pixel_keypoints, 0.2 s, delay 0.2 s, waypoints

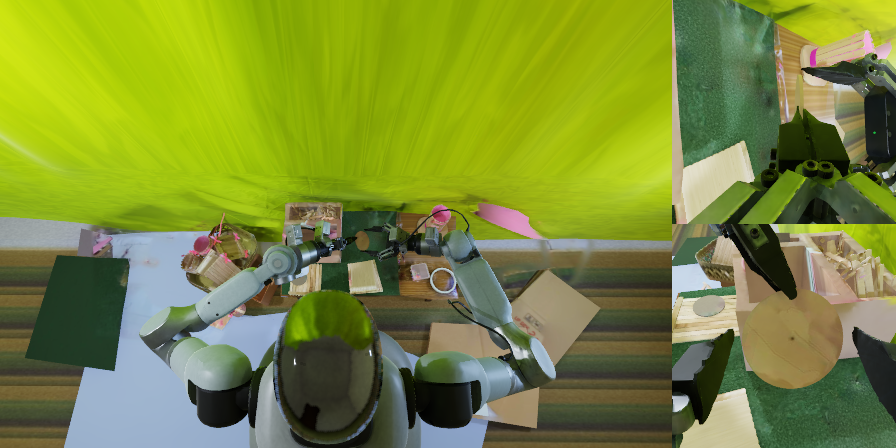R 94 54 1163, -92 -4 39, 19 -91 36, 73. L 64 47 1153, 74 -18 64, 62 -17 -76, 1. Camera 1243, -1 -37 -93

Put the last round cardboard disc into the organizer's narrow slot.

R561549483522564490529521495 L482531473507518489505518481
